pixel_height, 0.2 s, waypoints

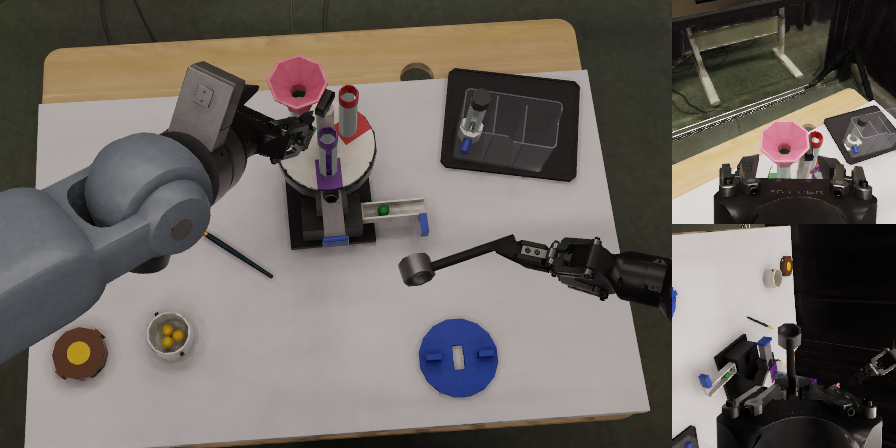R 177 892 272, -84 43 34, -44 -90 6, 10. L -58 861 429, 30 72 63, 90 1 -44, 66. Camera 1147, 0 95 32, 100 0 0

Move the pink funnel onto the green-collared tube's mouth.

R512248254500500500490 L271119294499513508460
